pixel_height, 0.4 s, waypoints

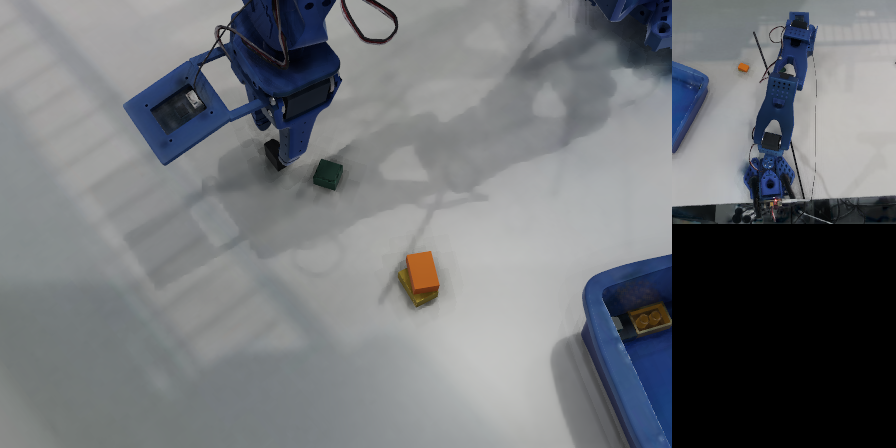R -46 509 318, -16 99 -4, -54 -5 84, 24. Camera 540, -1 90 44, 100 1 0

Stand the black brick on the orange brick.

R278148016503500494501
